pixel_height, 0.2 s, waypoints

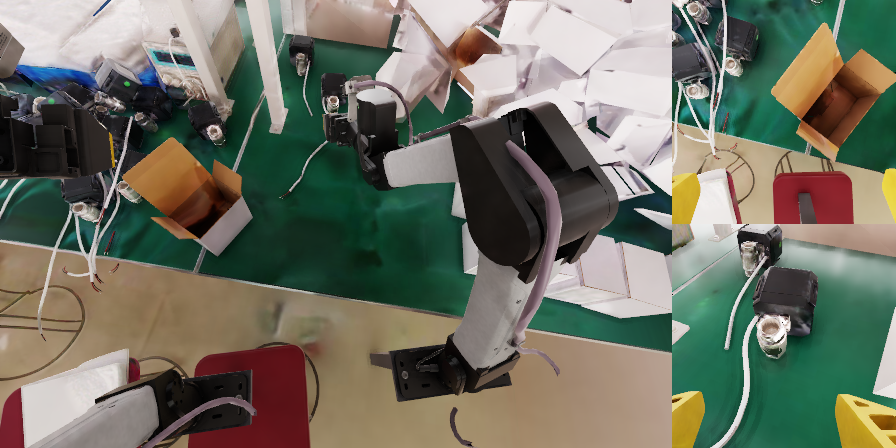R 51 463 492, -24 37 90, 97 1 25, 68. L -295 248 188, -6 89 46, 99 1 10, 94. Camera 553, 5 91 42, 100 -5 0

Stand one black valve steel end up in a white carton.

R349114088501500499501 L046155305
